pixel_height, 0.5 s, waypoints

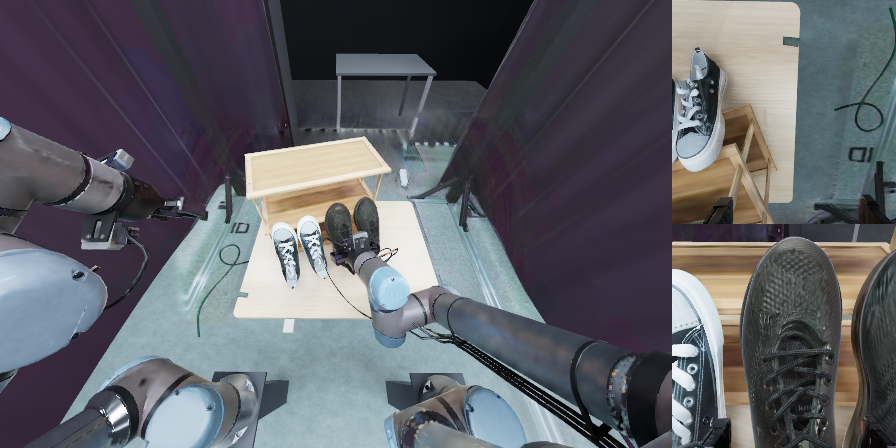R 45 588 358, -23 64 73, 95 0 30, 87. L -356 349 294, 0 89 45, -100 0 -1, 88. Camera 763, 0 79 62, 100 0 0

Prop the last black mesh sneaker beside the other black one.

R352246258500500500501
